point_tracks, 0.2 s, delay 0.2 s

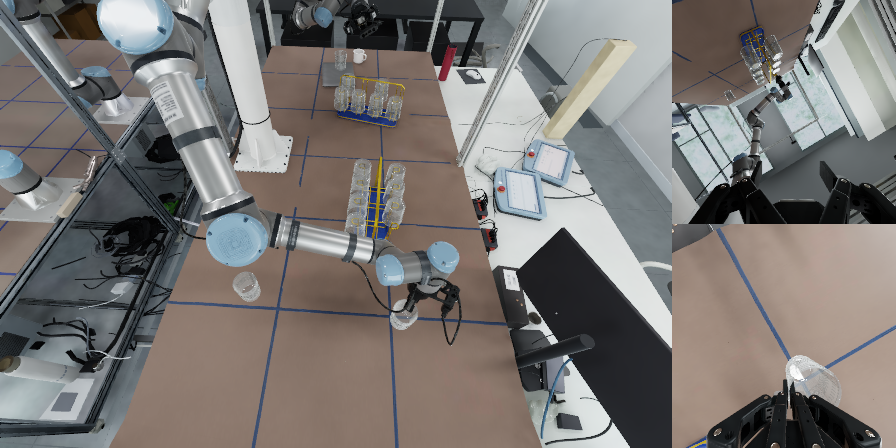R 244 263 939, -5 61 79, -55 65 -53, 6. L 102 -786 1126, -1 80 -59, 87 -28 -40, 88. Camera 1004, 1 -57 -82
0: (419.9, 287.6, 0.844)
1: (411.3, 300.2, 0.946)
2: (408.1, 306.4, 0.932)
10: (360.5, 14.9, 1.197)
11: (374.2, 18.2, 1.104)
12: (349.6, 33.5, 1.148)

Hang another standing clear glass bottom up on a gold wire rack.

0: (422.9, 283.5, 0.816)
1: (413.5, 297.6, 0.917)
2: (410.9, 302.5, 0.906)
